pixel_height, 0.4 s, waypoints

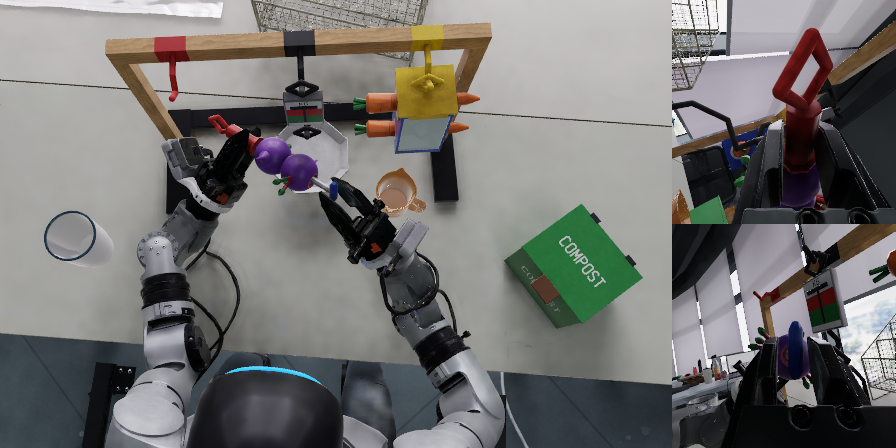R -5 740 229, -61 -56 56, 55 20 81, 19. L -111 754 308, 56 -55 61, -39 -83 -39, 18. Camera 927, 0 97 25, 100 0 0

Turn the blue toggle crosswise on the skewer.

R334191187501501500509 L250136173500500500483
